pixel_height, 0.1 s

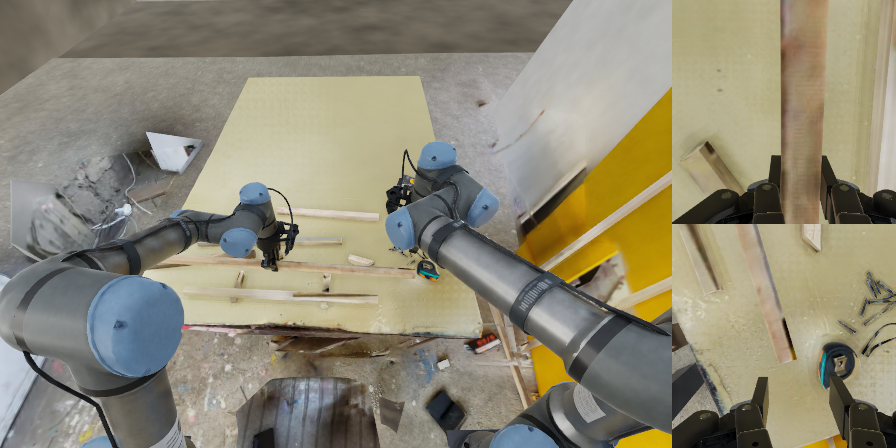R 205 735 546, 0 100 -1, 38 0 93, 43. L -220 885 578, 3 100 -6, -11 -6 -99, 25. Camera 951, -2 76 65, 100 3 0

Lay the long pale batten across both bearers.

R415243216500500500499 L279276061500500500475
